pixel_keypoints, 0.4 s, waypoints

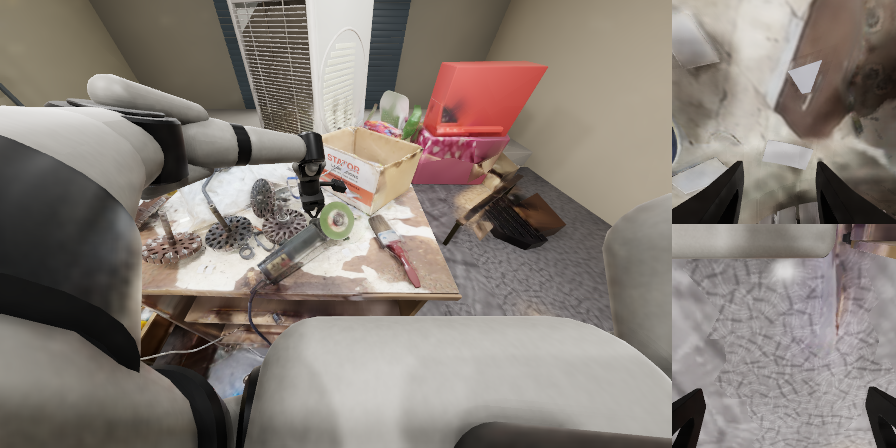R 321 423 520, 0 70 71, -1 -71 70, 89. L -77 -39 631, -1 70 72, 27 69 -67, 40. Base. Camera 459, 0 -70 -72

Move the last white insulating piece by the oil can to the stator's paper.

R638718500 L475438499480494494475473504 B500500500
